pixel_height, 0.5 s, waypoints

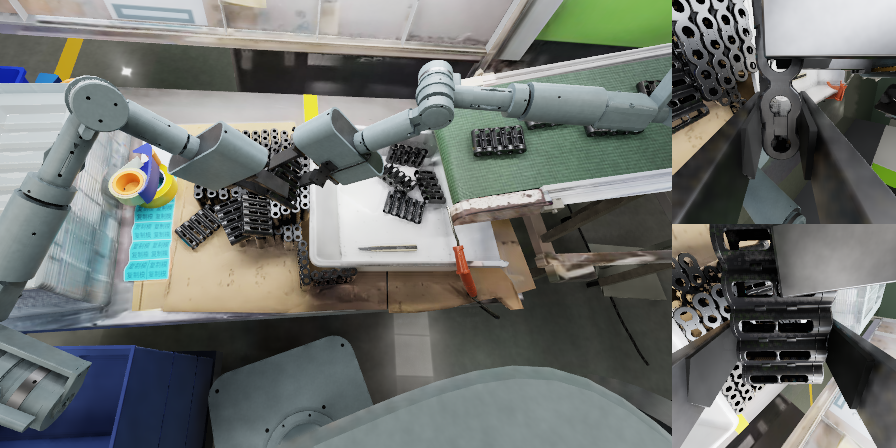R -24 550 365, -69 71 9, -71 -70 10, 65. L -44 547 318, 71 70 4, 70 -71 -8, 22. Base. Head -21 67. Camera 792, 12 90 42, 99 -13 0

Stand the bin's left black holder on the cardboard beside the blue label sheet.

R289172242500500500523 L277191246500500500486 B500500500
